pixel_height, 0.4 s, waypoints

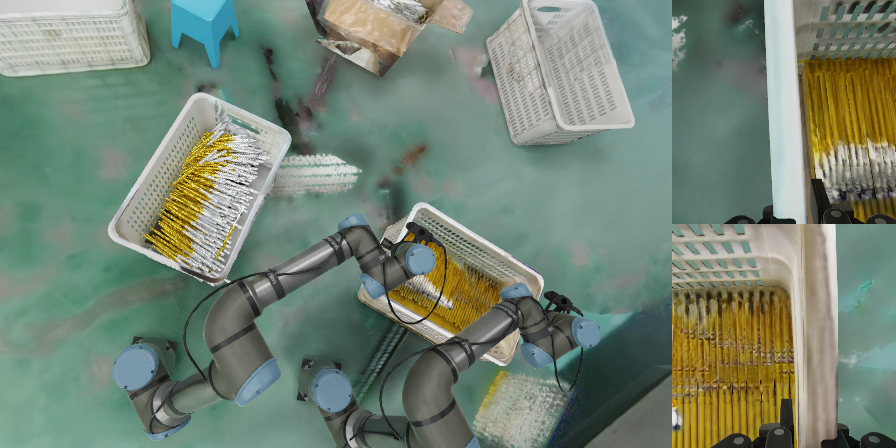R 911 1241 39, 11 98 18, 87 -1 -50, 13. L 477 1239 243, 16 95 27, 86 0 -51, 13. Camera 1503, 21 95 24, 98 -22 0

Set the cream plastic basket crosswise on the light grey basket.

R519302389500497500487 L379232389500497500488
